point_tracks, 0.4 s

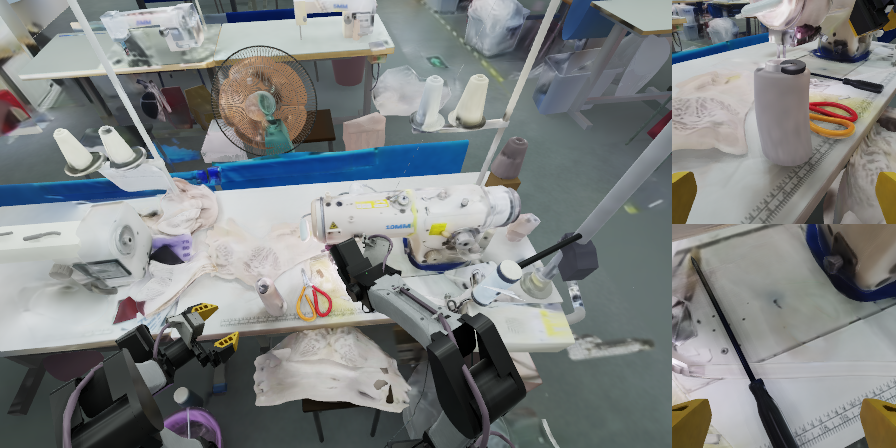R 102 126 860, 29 -2 96, 94 18 -28, 76. L -271 236 805, 72 -46 52, 70 53 -48, 90. Camera 871, -2 -64 -77
0: (366.1, 281.7, 0.745)
1: (357.7, 269.0, 0.874)
2: (394.2, 277.3, 0.847)
10: (174.9, 355.7, 0.742)
11: (235.9, 338.2, 0.778)
12: (211.5, 307.5, 0.831)

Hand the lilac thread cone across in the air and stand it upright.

0: (346.1, 279.8, 0.720)
1: (326.9, 281.9, 0.838)
2: (363.3, 270.3, 0.840)
